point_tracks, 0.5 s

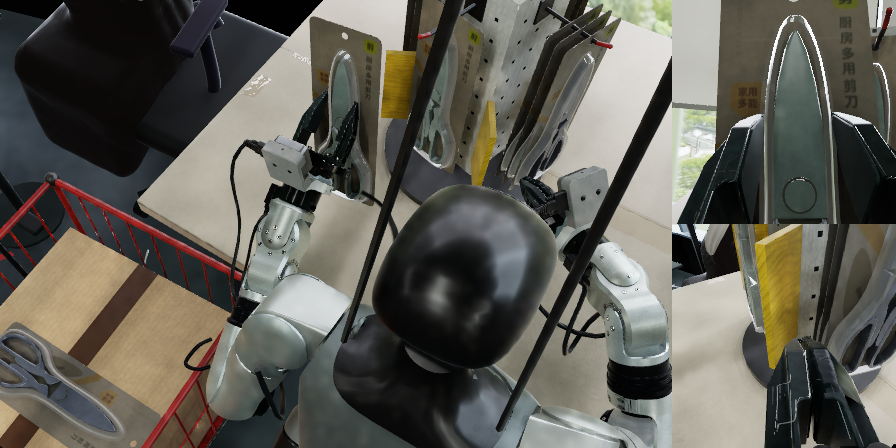R 237 -48 847, -42 -67 61, 91 -35 24, 0. L 3 -143 825, 40 -92 -7, 84 39 -37, 37. Camera 870, 0 -52 -86
0: (590.3, 253.0, 0.774)
1: (520.6, 188.4, 0.845)
2: (534.1, 182.9, 0.850)
10: (299.2, 197.0, 0.833)
11: (358.4, 113.3, 0.814)
12: (318.4, 97.8, 0.835)

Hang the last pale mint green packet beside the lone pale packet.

0: (590.0, 253.0, 0.773)
1: (520.3, 188.4, 0.845)
2: (533.9, 182.9, 0.849)
10: (338.4, 189.4, 0.843)
11: (402.3, 114.4, 0.804)
12: (390.1, 104.5, 0.812)
